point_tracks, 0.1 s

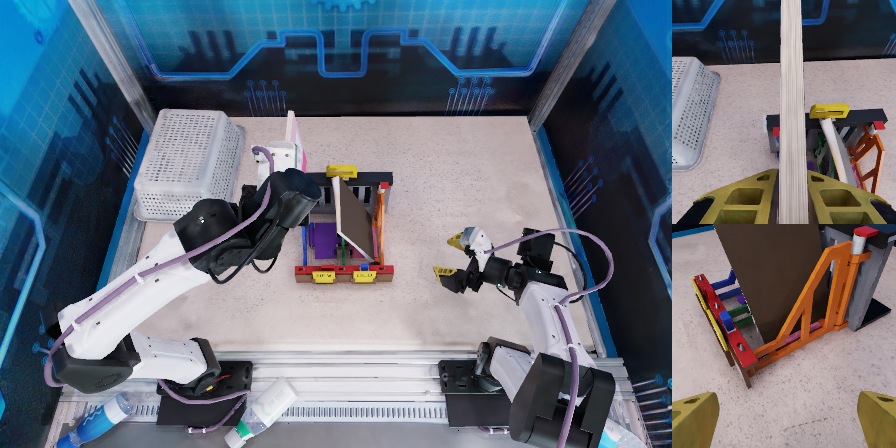R 238 70 899, -79 -23 57, 52 -75 42, 69. L -86 -69 709, 8 -50 86, 100 5 -6, 10. Camera 970, -1 -49 -87
0: (501.8, 273.0, 0.831)
1: (437.0, 272.8, 0.880)
2: (453.8, 240.7, 0.917)
10: (271.1, 217.9, 0.606)
11: (294.6, 184.0, 0.708)
12: (277.2, 183.2, 0.710)

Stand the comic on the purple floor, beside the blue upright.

0: (501.8, 273.0, 0.831)
1: (436.9, 273.0, 0.880)
2: (453.9, 240.6, 0.918)
10: (286.4, 225.3, 0.626)
11: (303.8, 198.7, 0.735)
12: (292.7, 198.5, 0.737)
